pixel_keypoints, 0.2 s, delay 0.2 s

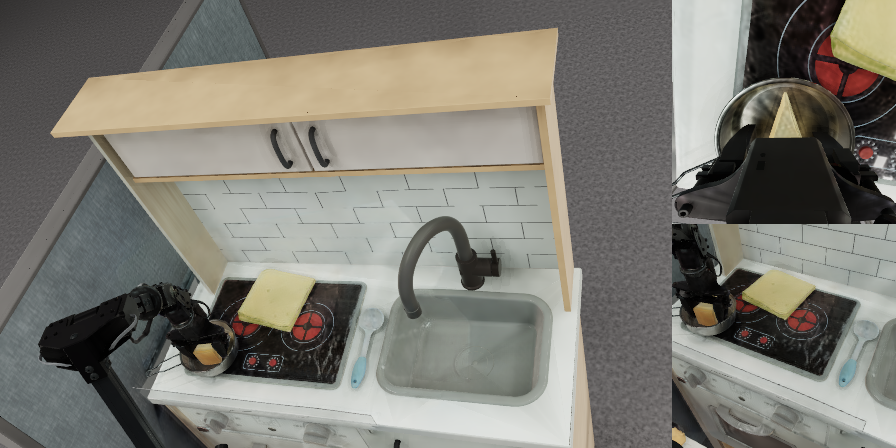R -207 206 1149, 30 64 70, 95 -14 -28, 45. Camera 970, -31 -64 -71

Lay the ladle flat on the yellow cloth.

R327604475344670479383664477
